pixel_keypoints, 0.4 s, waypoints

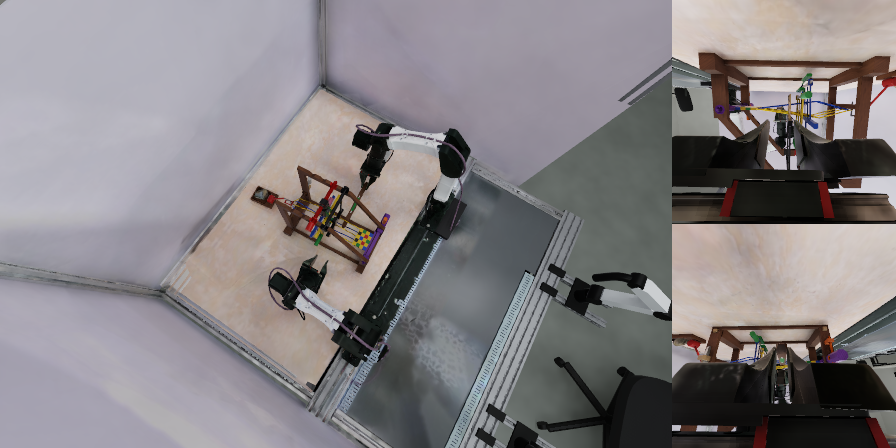R 118 -156 1274, -12 54 84, 88 44 -16, 16. L -58 140 1181, 33 -40 86, -88 -45 13, 36. Camera 1298, 1 -28 -96

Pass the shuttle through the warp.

R533413499524443498528446500 L471583500479552499490561501
